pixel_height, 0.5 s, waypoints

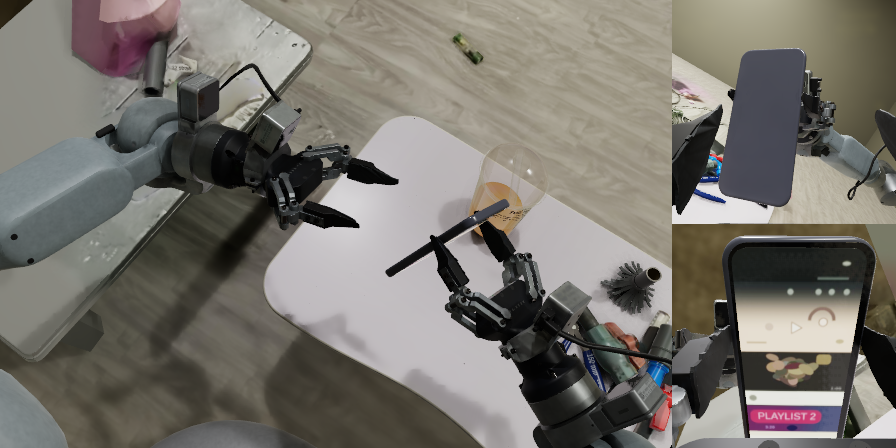R 130 672 266, -51 -19 84, 70 47 54, 75. L 44 661 291, 89 -22 -40, -46 -48 -75, 92. Camera 930, 0 93 37, 100 0 0

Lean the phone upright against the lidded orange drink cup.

R483235146468556459490 L304149271500450499501
